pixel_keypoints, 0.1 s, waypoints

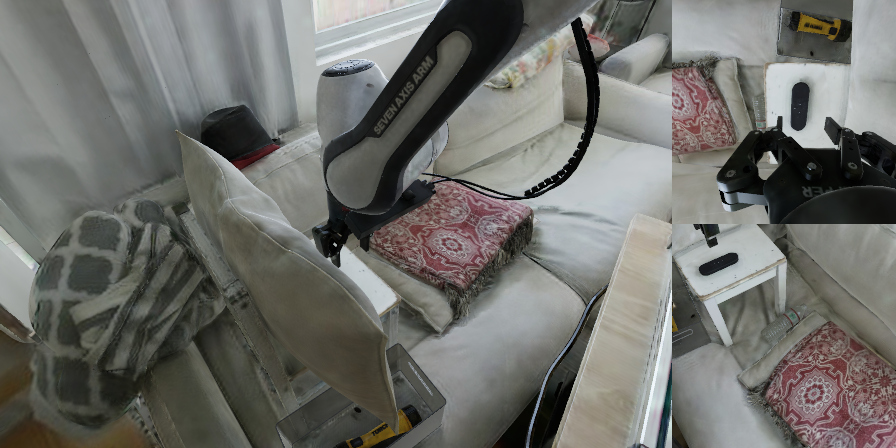R 28 57 688, 4 74 67, -81 41 -41, 64. Camera 925, -6 -72 -69

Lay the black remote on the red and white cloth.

R511481523529538522493568518
